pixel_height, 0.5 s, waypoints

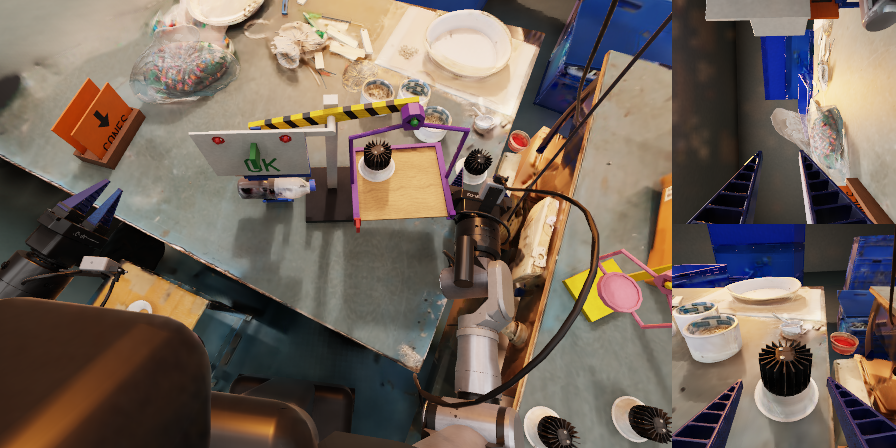R 344 700 388, 23 14 96, 97 0 -24, 77. L -410 543 269, 52 1 85, -1 100 -1, 36. Camera 762, 0 94 35, 100 0 0

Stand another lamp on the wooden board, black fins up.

R479163052500500499501 L112189219500500500501
